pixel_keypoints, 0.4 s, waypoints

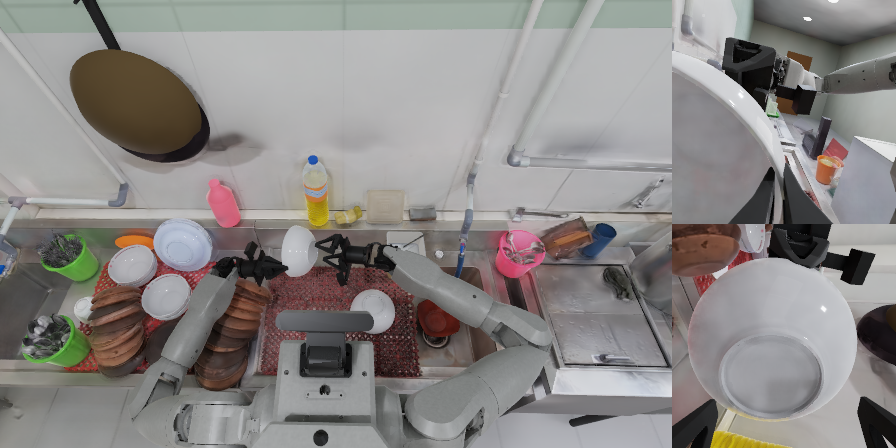R -43 91 1209, -94 -5 35, -25 -59 -76, 89. L -162 139 1196, 96 -6 -27, -16 67 -73, 5. Camera 1651, -2 -57 -82

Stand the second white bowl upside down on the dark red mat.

R512549512484558518472529515 L416566500449567502451562496
